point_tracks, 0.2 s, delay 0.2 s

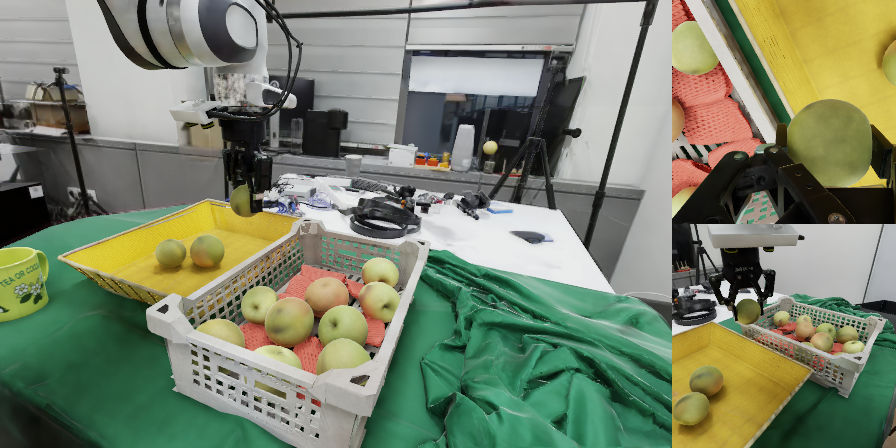R -162 -35 603, -3 95 31, -66 -26 70, 59. Camera 357, 5 -94 -34
0: (245.0, 137.8, 0.566)
1: (258.9, 209.6, 0.576)
2: (238.7, 200.4, 0.631)

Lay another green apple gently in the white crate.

0: (265.1, 140.1, 0.533)
1: (270.4, 213.6, 0.558)
2: (262.6, 207.3, 0.589)
